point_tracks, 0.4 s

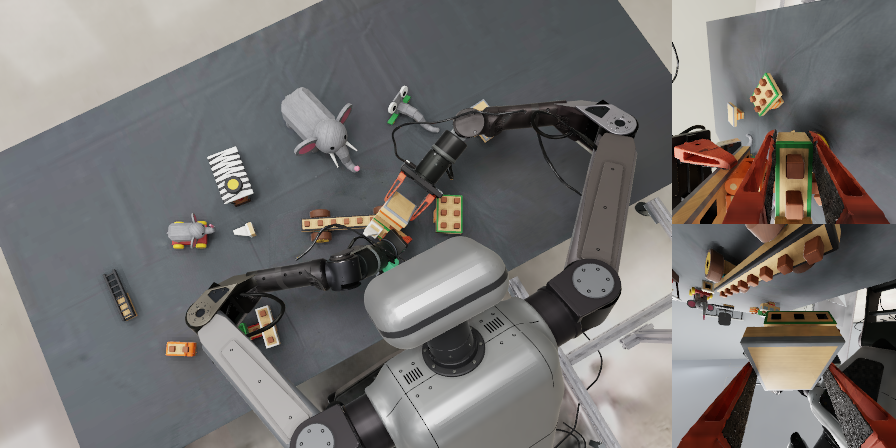R 146 -41 1141, -59 77 23, 79 61 -1, 63. L 151 46 1176, 59 -19 79, -51 67 54, 31. Camera 1281, 0 -21 -98
0: (435.7, 162.5, 1.114)
1: (386.7, 194.4, 1.141)
2: (416.3, 217.0, 1.140)
10: (374.1, 256.5, 1.081)
11: (395.3, 251.3, 1.190)
12: (408.2, 236.8, 1.162)

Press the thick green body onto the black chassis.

0: (434.6, 163.5, 1.116)
1: (387.8, 196.9, 1.144)
2: (413.1, 216.3, 1.142)
10: (374.1, 256.5, 1.081)
11: (396.8, 249.6, 1.187)
12: (406.6, 238.6, 1.166)
